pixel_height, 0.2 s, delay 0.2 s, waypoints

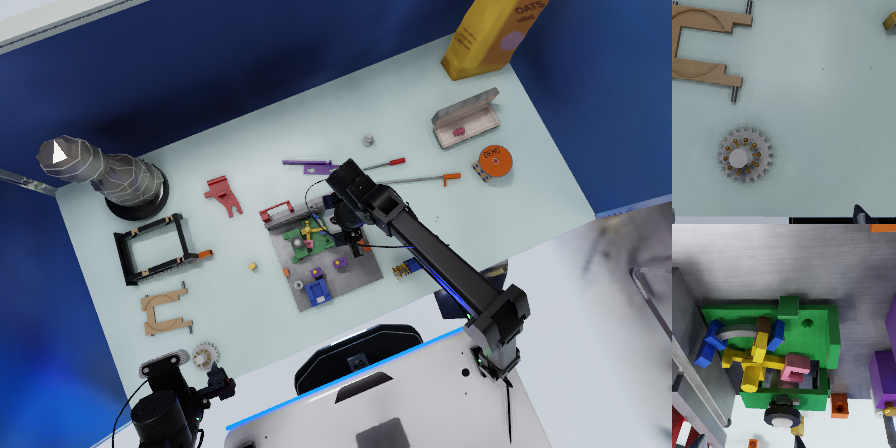R -16 863 131, -44 90 -7, 27 6 -96, 37. L -264 775 -165, -16 88 44, 94 0 35, 79. Camera 968, 0 99 15, 100 0 0

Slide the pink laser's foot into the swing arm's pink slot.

R341218100507486493501 L195375193500500500501
